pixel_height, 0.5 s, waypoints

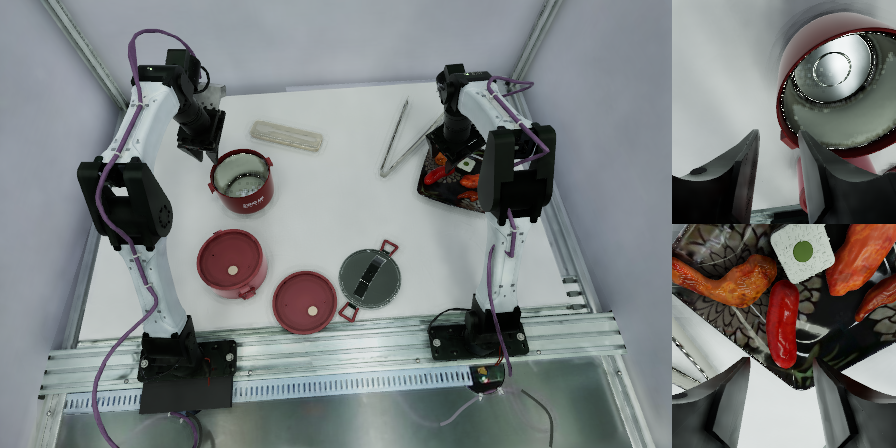R 255 811 599, 22 97 12, 50 -1 -87, 54. L -310 745 570, 5 97 24, 98 0 -19, 34. Camera 888, -2 89 46, 100 2 0

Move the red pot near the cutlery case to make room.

R444160077500500500501 L215170084499500500501
